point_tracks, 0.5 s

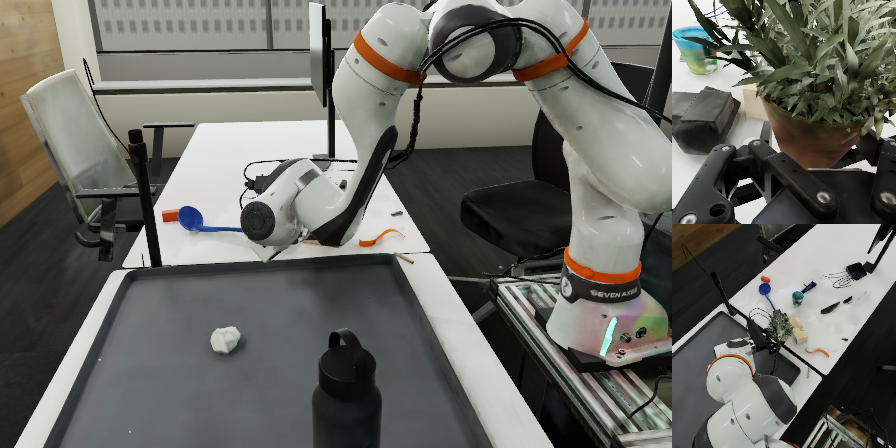R -61 7 1260, 22 3 97, 97 7 -22, 77. Camera 593, 0 -92 -40
0: (295.5, 225.4, 1.143)
1: (291.0, 225.5, 1.271)
2: (330.3, 228.3, 1.250)

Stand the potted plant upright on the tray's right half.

0: (299.7, 241.3, 1.078)
1: (299.0, 239.3, 1.200)
2: (323.6, 241.0, 1.192)
